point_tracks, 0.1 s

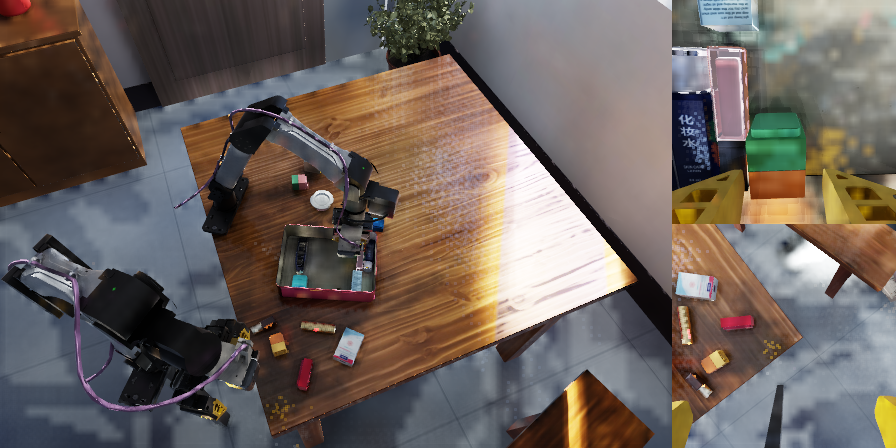R -173 251 760, 45 57 69, -25 82 -51, 93. L 38 43 1206, -5 65 76, -100 -9 2, 39. Camera 1084, -1 -54 -84
0: (182.7, 347.4, 0.678)
1: (244.0, 342.9, 0.789)
2: (218.7, 410.3, 0.731)
10: (353.9, 209.4, 1.115)
11: (339.4, 239.2, 1.207)
12: (361.5, 241.2, 1.206)

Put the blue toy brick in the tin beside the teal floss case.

0: (182.6, 347.3, 0.678)
1: (243.9, 342.8, 0.789)
2: (218.6, 410.2, 0.731)
10: (360.8, 191.8, 1.085)
11: (344.1, 221.7, 1.180)
12: (368.8, 224.5, 1.179)
